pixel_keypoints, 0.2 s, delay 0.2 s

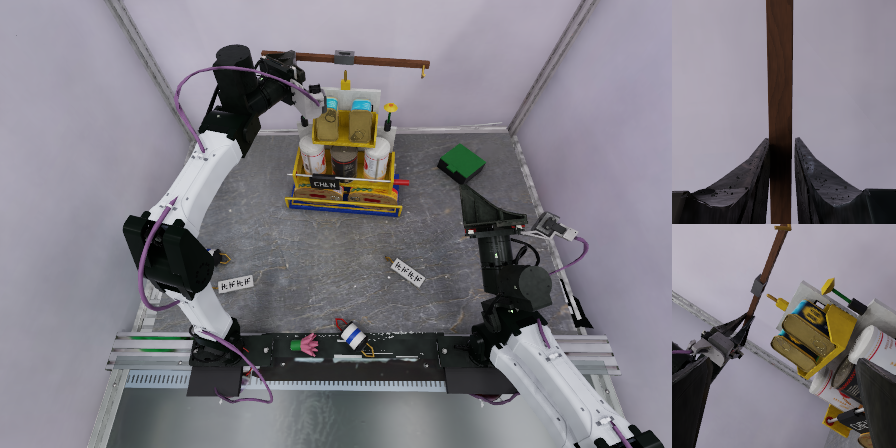R 262 -61 634, -9 -99 8, 38 4 93, 83. L -93 -360 693, 61 -67 43, 0 54 84, 12. Camera 857, -3 -49 -87

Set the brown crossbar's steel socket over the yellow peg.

R638544504629449504631460510 L418304507457266491456253505
